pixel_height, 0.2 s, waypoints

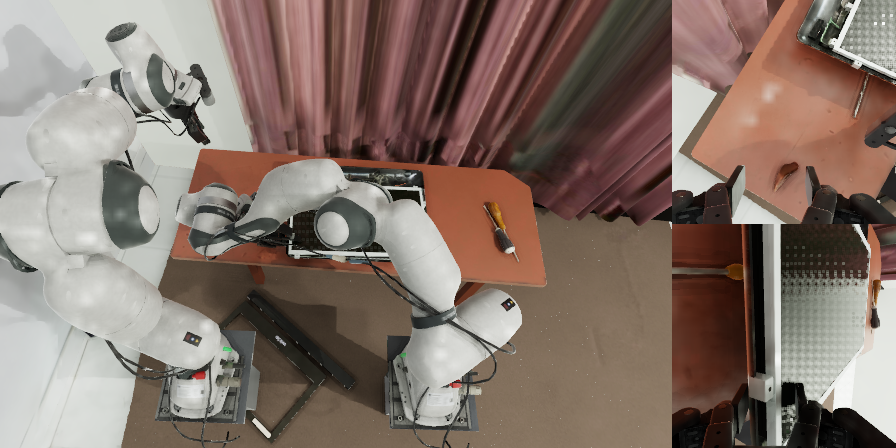R -114 1109 525, 81 58 0, 58 -81 0, 43. L -361 874 745, 19 98 8, 42 0 -91, 55. Camera 1171, 1 88 47, 100 -2 0

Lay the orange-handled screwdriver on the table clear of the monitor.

R294242063501500499460 L203134296500500500501
